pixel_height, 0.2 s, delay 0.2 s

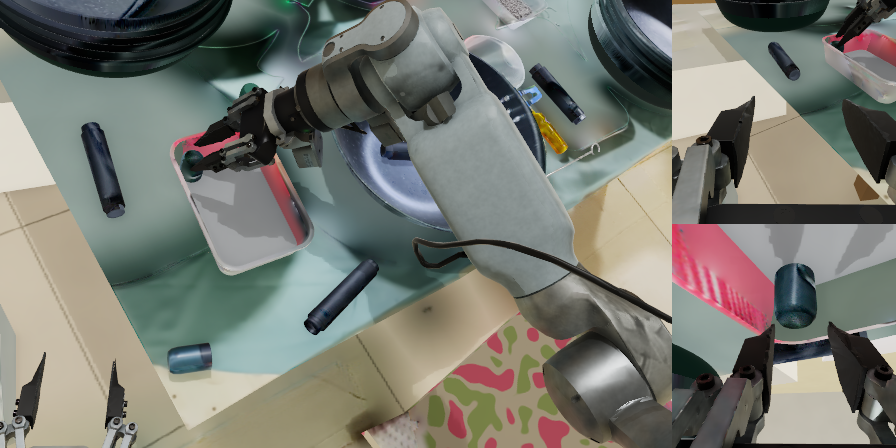R 29 648 427, -61 79 1, -2 0 -100, 33. L -56 586 144, -6 28 96, 100 2 5, 56. Camera 701, 26 84 47, 95 -30 0

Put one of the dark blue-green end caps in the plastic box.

R277134103523467482527 L110320111496503501499
